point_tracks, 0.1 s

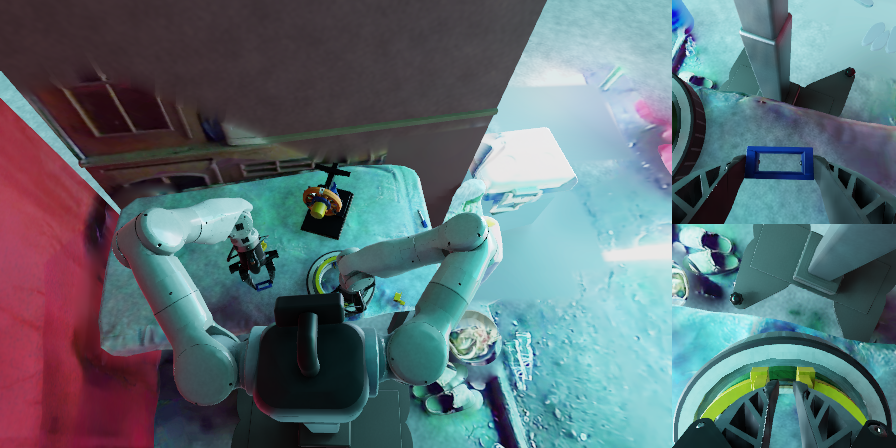R 46 238 1290, 0 50 87, -94 30 -17, 14. L -228 182 1250, 16 81 56, -94 31 -18, 47. Camera 1320, 0 -50 -86
0: (351.5, 284.6, 1.185)
1: (355.2, 296.6, 1.292)
2: (345.3, 300.1, 1.287)
10: (252.0, 252.7, 1.182)
11: (252.2, 286.0, 1.244)
12: (273.2, 278.8, 1.256)

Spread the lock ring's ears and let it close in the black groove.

0: (351.9, 285.5, 1.185)
1: (357.3, 297.1, 1.293)
2: (343.7, 301.9, 1.284)
10: (252.0, 252.7, 1.182)
11: (254.4, 285.3, 1.245)
12: (271.1, 279.5, 1.255)
